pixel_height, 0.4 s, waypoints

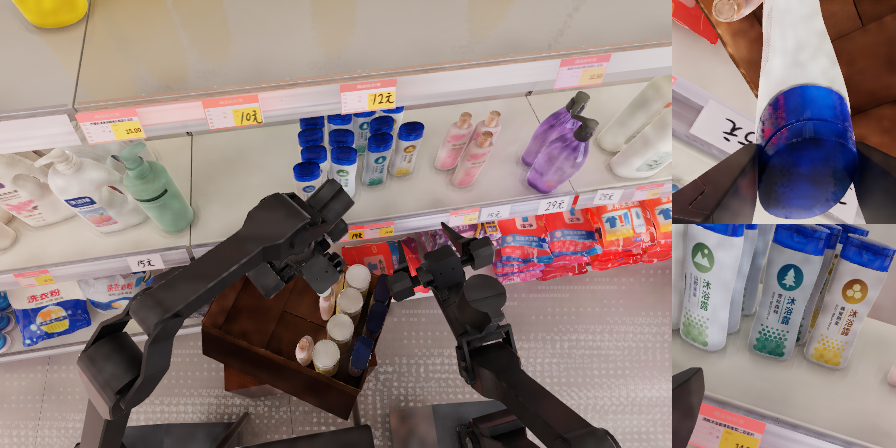R 163 644 298, -27 20 94, 91 -25 32, 81. L -63 692 279, -2 97 22, -75 13 -64, 30. Camera 781, 1 89 45, 100 -1 0

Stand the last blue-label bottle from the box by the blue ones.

R366267129508461479501 L297257122478414479488
